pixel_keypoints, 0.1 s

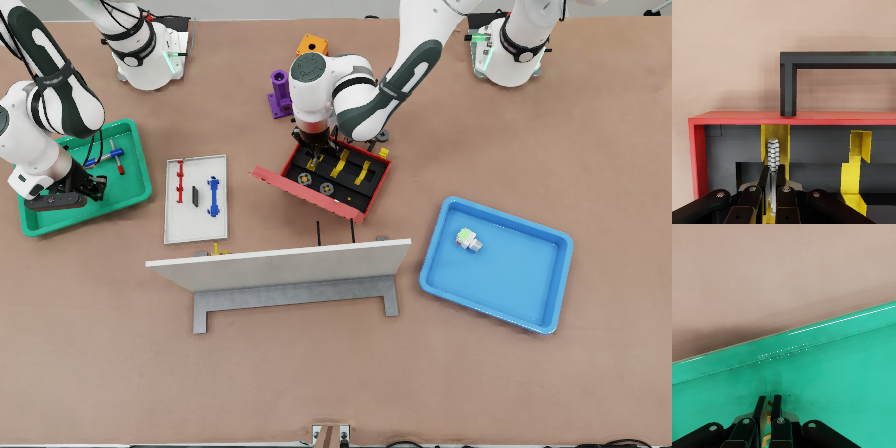R -628 -74 1115, 2 33 94, -99 11 -2, 10. L -50 -189 1153, 2 33 94, 90 40 -16, 10. Camera 1043, -1 -33 -94

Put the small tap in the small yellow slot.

R235428500267457500259459500 L479357490485394491479390490
